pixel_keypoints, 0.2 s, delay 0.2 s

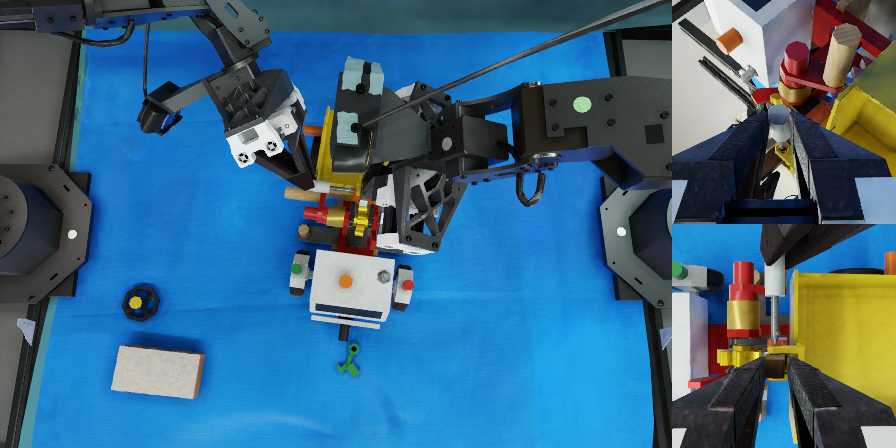R 36 -41 489, -50 12 86, 13 -97 21, 12. L -38 -51 512, 41 79 45, 7 -52 85, 11. Camera 657, 1 -23 -97

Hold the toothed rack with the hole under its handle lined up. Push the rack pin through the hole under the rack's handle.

R612403500532457503535431498 L421285503474428494472440512
